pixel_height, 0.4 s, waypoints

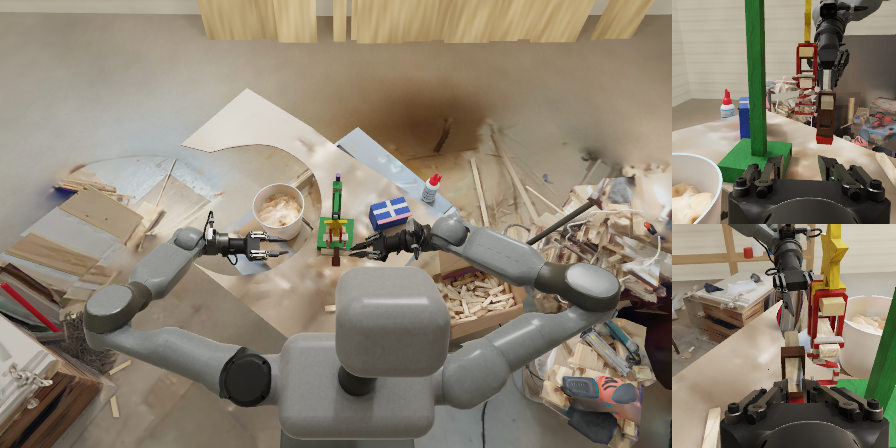R 40 1148 517, -86 51 3, 3 0 100, 17. L -169 1177 551, 97 24 10, 10 0 -99, 40. Camera 1295, 0 88 47, 100 1 0

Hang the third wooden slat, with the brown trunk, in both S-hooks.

R351249148501500497483 L285247118500500500501
